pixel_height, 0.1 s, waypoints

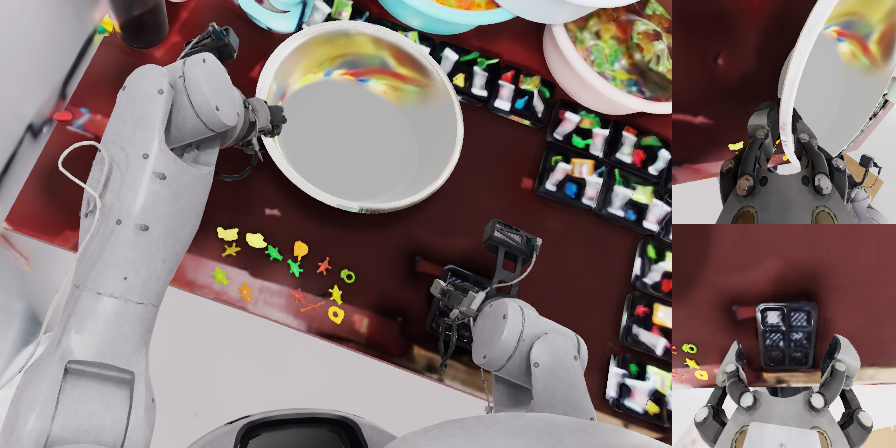R 370 810 154, 15 91 39, 94 0 -35, 111. L 60 748 373, 43 83 35, 84 -51 19, 7. Camera 854, 19 93 30, 98 -20 0

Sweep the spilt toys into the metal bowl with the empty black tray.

R469300044500500500499 L230176119502500500493
